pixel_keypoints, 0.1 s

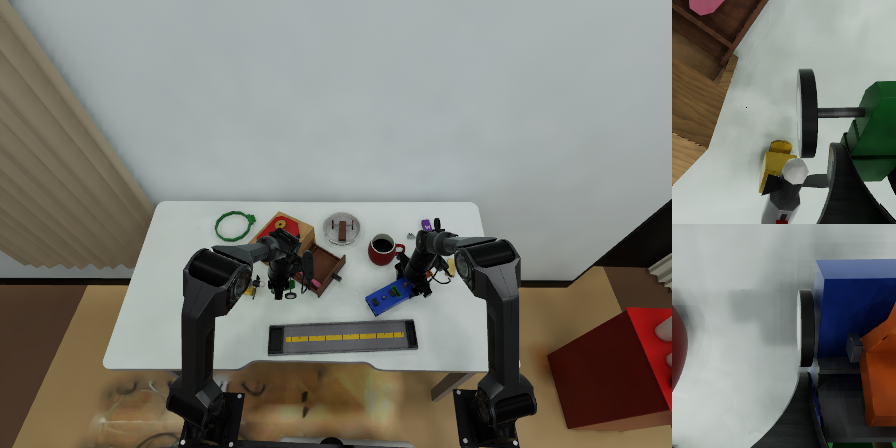R 212 187 1082, -13 63 77, 47 72 -51, 60. L -166 177 1031, -18 61 77, 8 79 -60, 26. Camera 1065, -1 -57 -82

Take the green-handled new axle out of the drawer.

R583561500567585490574601510 L425574465430613473427605458
